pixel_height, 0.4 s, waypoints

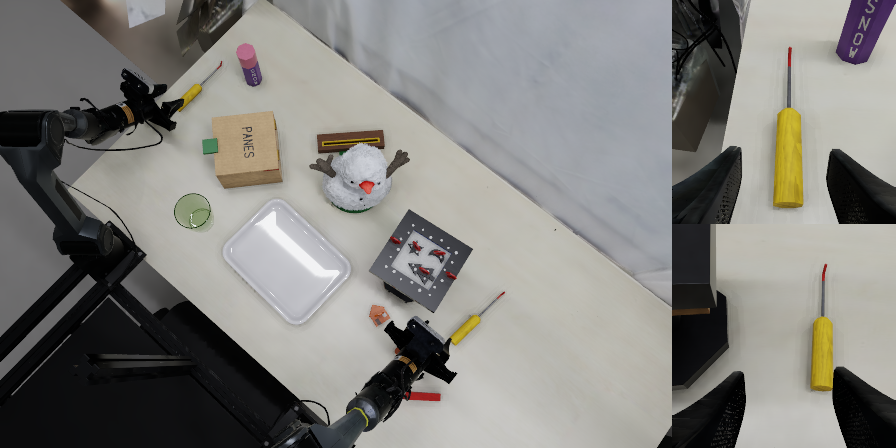R 208 1167 50, 56 66 49, 75 -16 -65, 51. L -401 1209 618, 53 58 62, 76 0 -65, 51. Camera 1273, 0 97 24, 100 0 0

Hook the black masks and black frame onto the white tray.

R457339071519512503499 L170096064500500500499
